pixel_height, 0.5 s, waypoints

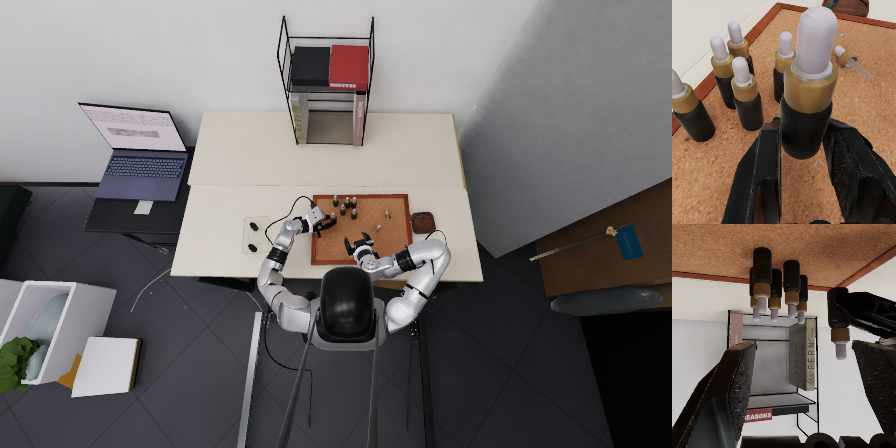R 54 900 297, -23 59 77, -96 0 -29, 56. L -23 957 380, 86 39 34, 37 -2 -93, 22. Camera 1045, -1 93 36, 100 1 0

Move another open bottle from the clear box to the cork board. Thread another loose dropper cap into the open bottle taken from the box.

R359233139486517503501 L322211070500455502478
